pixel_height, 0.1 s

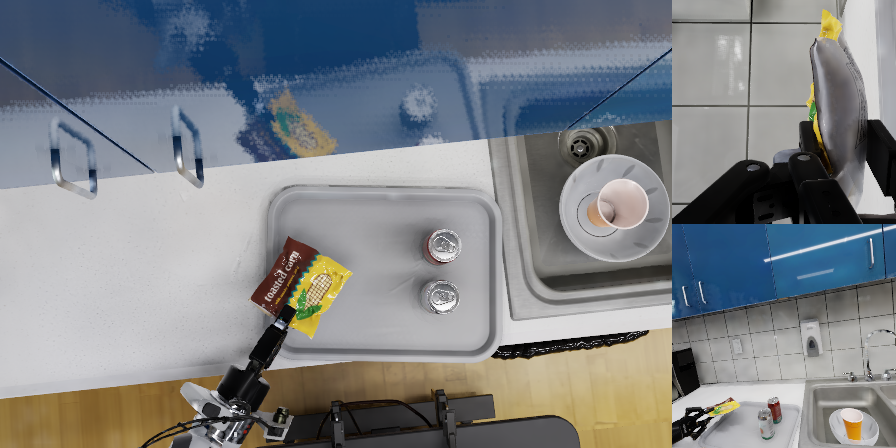R -78 1270 -15, 52 -1 86, 3 100 0, 30. Camera 1372, 0 99 10, 100 0 0

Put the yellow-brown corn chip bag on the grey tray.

R322292087486505512501
